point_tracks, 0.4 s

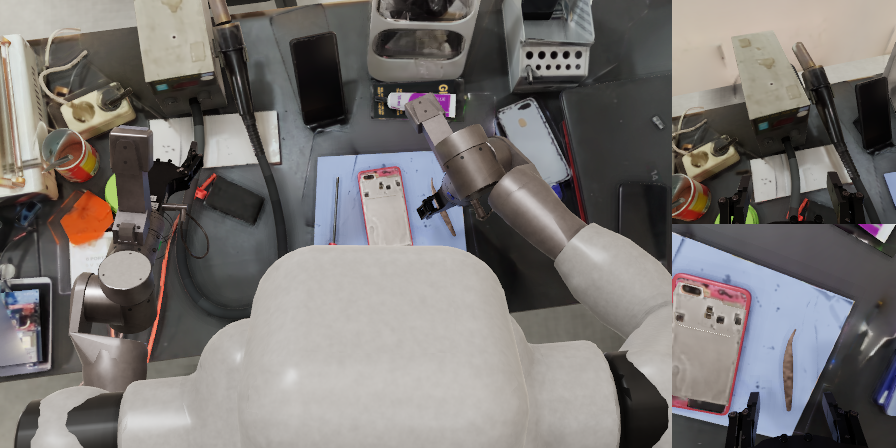R 176 -30 1324, 0 19 98, 92 -38 7, 59. L -236 -104 1154, 6 -71 70, 100 8 0, 70. Camera 1348, 0 -19 -98
0: (458.1, 187.1, 1.206)
1: (424.3, 214.4, 1.321)
2: (470.1, 195.6, 1.327)
10: (146.0, 208.9, 1.070)
11: (197.5, 151.0, 1.154)
12: (132.5, 145.9, 1.154)

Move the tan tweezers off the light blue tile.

0: (455.3, 187.8, 1.222)
1: (431.4, 211.0, 1.338)
2: (458.6, 199.8, 1.341)
